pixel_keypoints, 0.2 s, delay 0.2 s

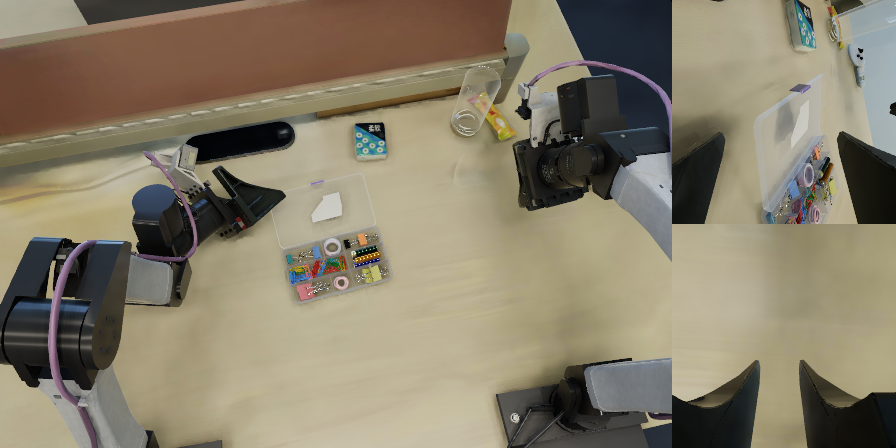R 304 -43 836, -11 -1 99, 96 -24 10, 30. L -119 -40 893, 64 -58 51, 51 -18 -84, 86. Camera 868, 0 -38 -92

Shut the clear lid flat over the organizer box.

R736453500678465500709453500 L378529501445454500419475504
